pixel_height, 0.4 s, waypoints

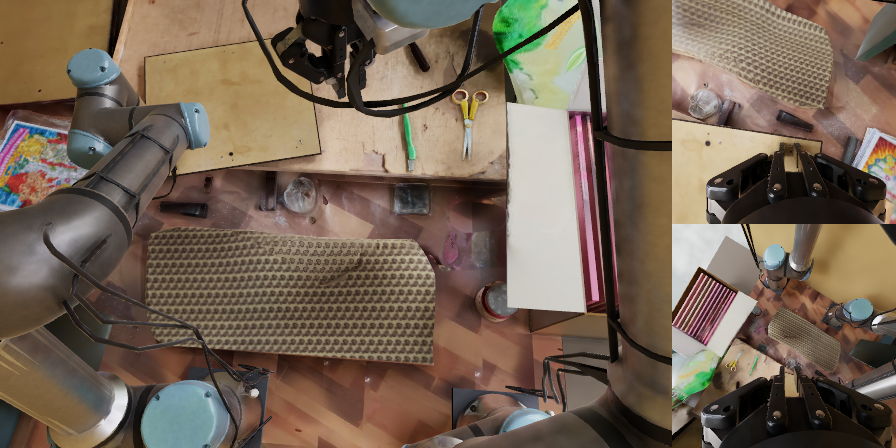R -6 403 290, 0 100 -1, -89 0 -45, 18. L -421 937 459, 3 100 -9, -96 0 -29, 18. Camera 976, -4 95 32, 100 4 0

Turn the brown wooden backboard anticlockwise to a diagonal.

R348079574500500500499 L163159069500500500549
